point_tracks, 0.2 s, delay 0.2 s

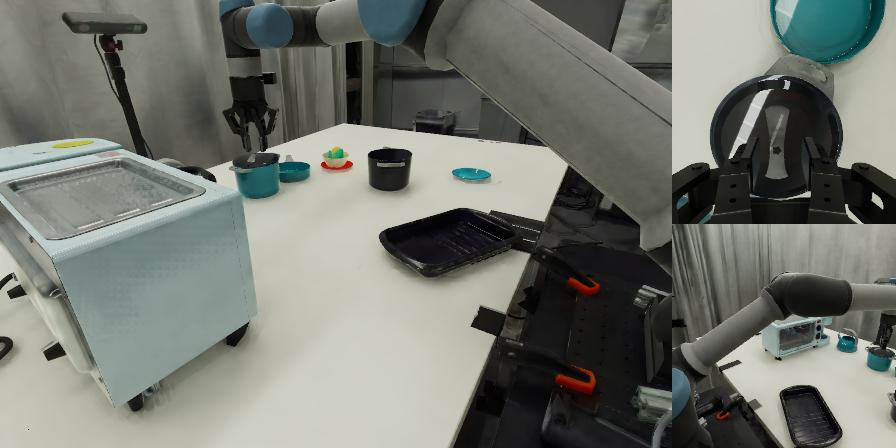R -198 -196 889, 3 89 45, 98 5 -17, 31. Camera 348, -3 -89 -45
0: (248.3, 92.1, 0.834)
1: (245.5, 143.7, 0.893)
2: (265.1, 144.0, 0.885)

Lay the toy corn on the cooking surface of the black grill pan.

0: (289.5, 84.5, 0.864)
1: (285.9, 129.5, 0.952)
2: (308.1, 129.7, 0.943)
